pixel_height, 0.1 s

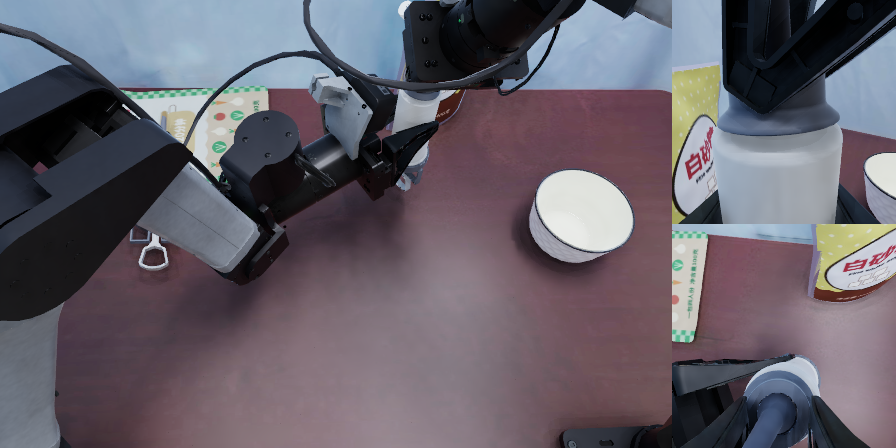R 102 362 376, -20 87 44, 97 12 20, 31. L 99 425 378, 84 -10 53, 53 -2 -84, 44. Camera 584, 3 87 49, 100 -3 0

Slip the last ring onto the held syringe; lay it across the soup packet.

R428075222500500500488 L414116159500500500488
